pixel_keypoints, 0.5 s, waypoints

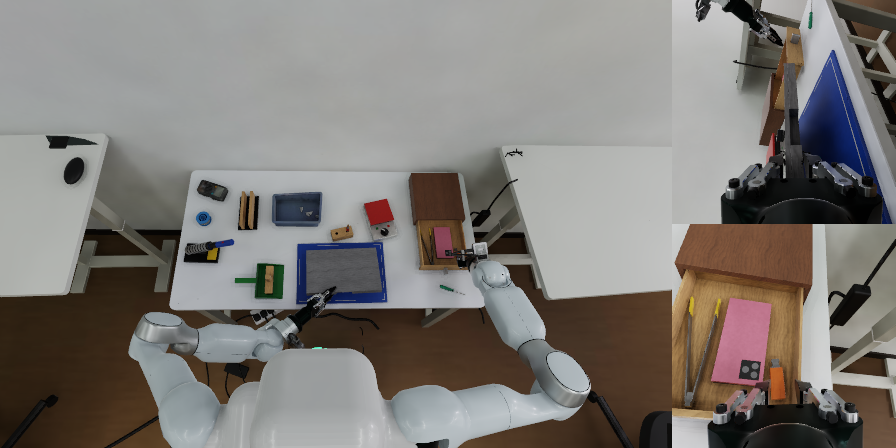R 480 119 1389, 6 -11 99, 99 -13 -8, 30. L -8 238 1319, 72 -54 44, -1 63 78, 18. Camera 1375, 2 -40 -91

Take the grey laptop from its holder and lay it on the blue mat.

R636557500620548500631546500 L474635519499605510499601520
